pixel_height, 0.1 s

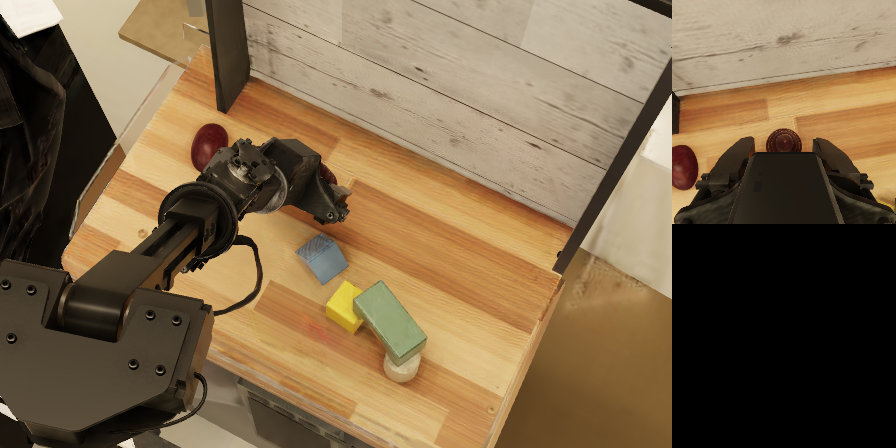R -22 807 366, 35 83 44, 80 -2 -61, 47. Camera 864, 0 93 38, 100 0 0

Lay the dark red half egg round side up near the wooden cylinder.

R310165082503501500501
